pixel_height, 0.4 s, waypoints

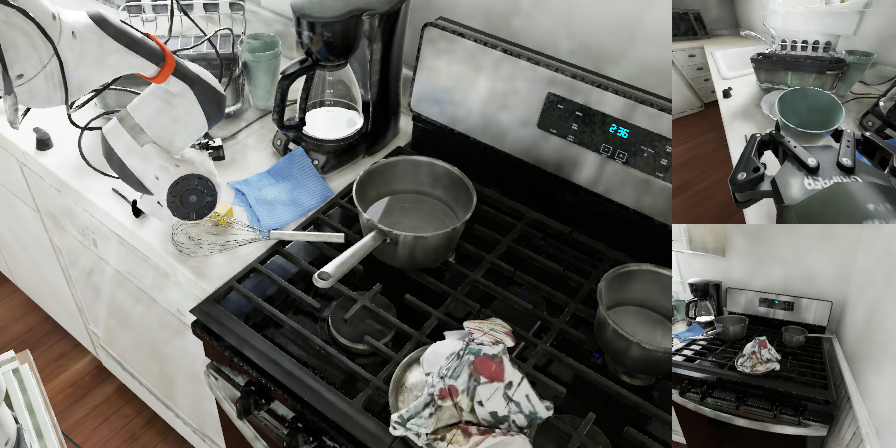R -280 743 977, -26 42 87, 96 -1 29, 80. Camera 839, 0 69 72, 100 0 0

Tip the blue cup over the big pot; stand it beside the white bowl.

R196115181499505501460
